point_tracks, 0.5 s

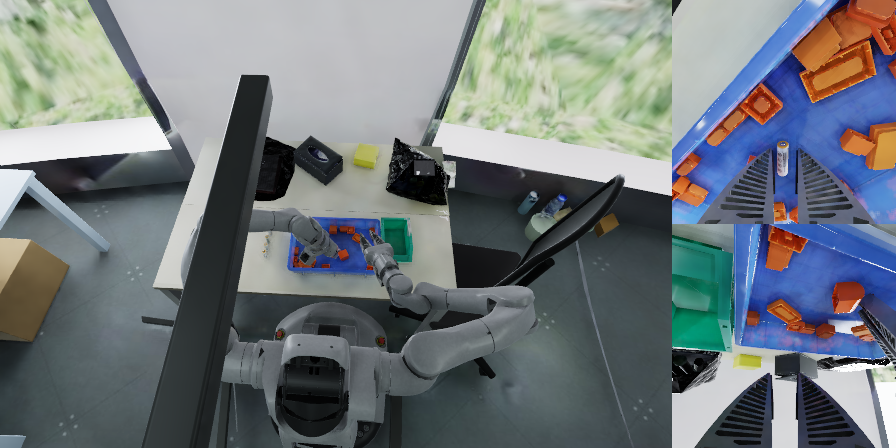R 118 44 1397, -25 -50 83, -96 24 -15, 28. L -13 119 1483, 24 28 93, -70 -62 36, 27. Camera 1361, 1 -52 -86
0: (377.3, 253.0, 1.297)
1: (372.5, 233.9, 1.400)
2: (360.6, 237.0, 1.393)
10: (324.9, 246.5, 1.371)
11: (328.8, 249.3, 1.491)
12: (336.7, 256.6, 1.474)

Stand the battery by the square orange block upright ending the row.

0: (377.4, 253.1, 1.297)
1: (372.7, 233.9, 1.400)
2: (360.4, 237.1, 1.393)
10: (326.1, 246.8, 1.377)
11: (329.7, 249.4, 1.498)
12: (338.2, 257.1, 1.480)
